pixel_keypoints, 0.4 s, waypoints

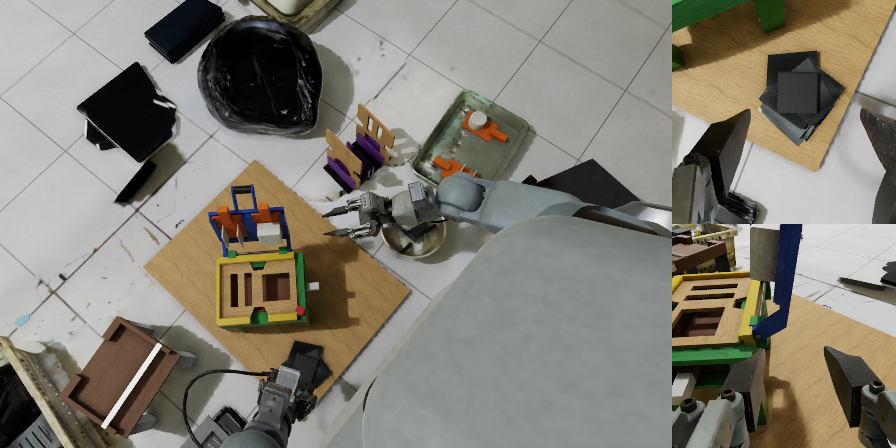R -19 1 1025, -93 19 32, -9 -94 32, 41. L -88 327 943, 11 -8 99, 96 27 -9, 70. Camera 1200, 0 -31 -95

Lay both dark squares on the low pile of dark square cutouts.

R542479498493516497491474499 L445775500480744500437723500
